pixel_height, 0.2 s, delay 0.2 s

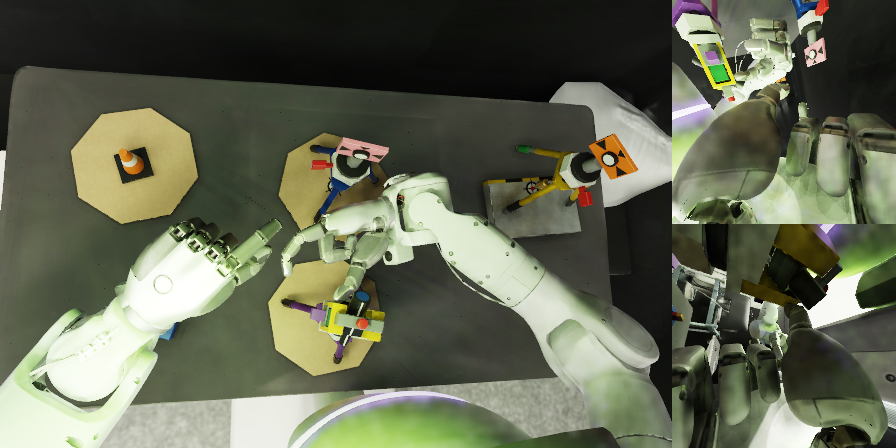R 93 636 21, -47 -1 -88, 84 -32 -44, 68, tips -59 -51 202, -58 -130 201, -29 -73 101, -9 -77 96, 11 -85 87. L 19 554 71, 68 50 53, 15 -81 57, 29, tips -45 77 195, -45 114 195, -23 80 98, -2 81 92, 15 86 84. Camera 857, 19 97 16, 98 -19 0

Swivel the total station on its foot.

R313285220500497500502t500500500i500501500 L267239303500500500502t500501500r500500500
